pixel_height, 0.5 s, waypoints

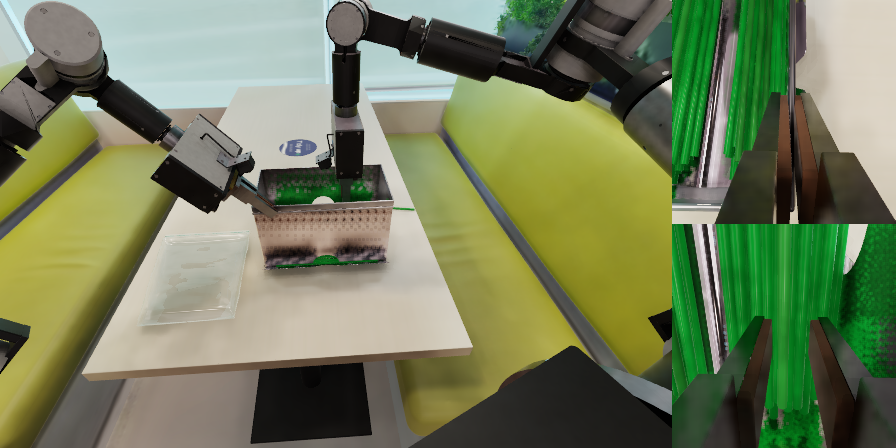R 14 361 529, 0 100 0, -6 0 100, 15. L -115 314 424, 67 74 4, 6 0 -100, 2. Base. Head -27 40. Camera 469, -1 64 77, 100 1 0

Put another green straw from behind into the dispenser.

R357146204500504500499 L269208155500500500498 B500500500 E500500
